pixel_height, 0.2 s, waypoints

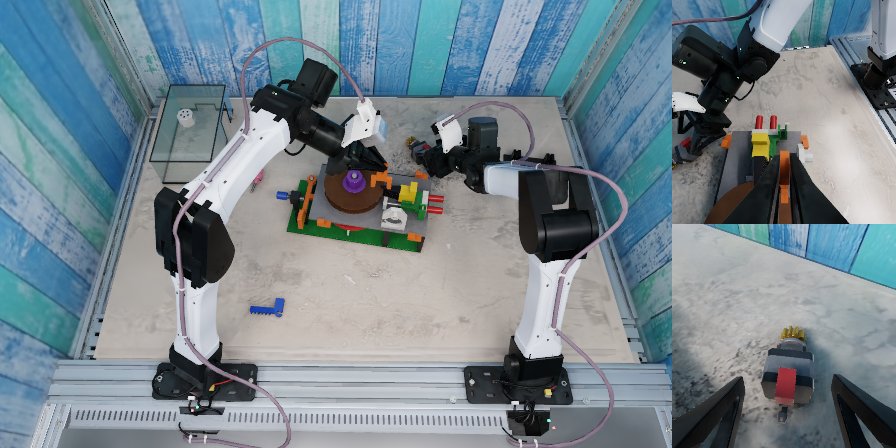R 213 887 712, -48 53 70, 83 2 55, 62. L 69 683 515, 85 52 -14, -17 0 -99, 6. Camera 949, -1 87 49, 100 2 0

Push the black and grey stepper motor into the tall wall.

R429150060500500499499 L380164266500500500494
